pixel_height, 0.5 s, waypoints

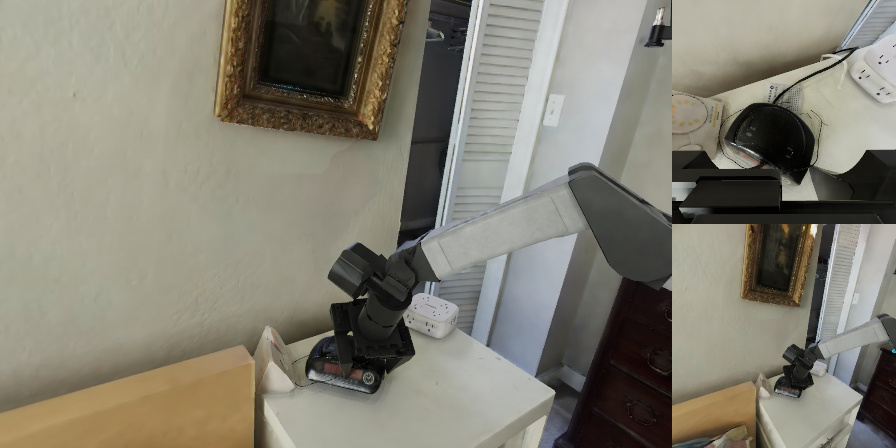R 80 467 583, -13 85 51, 97 1 24, 74. Camera 506, 2 33 94, 100 -6 0

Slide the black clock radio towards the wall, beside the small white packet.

R386361087498501496499
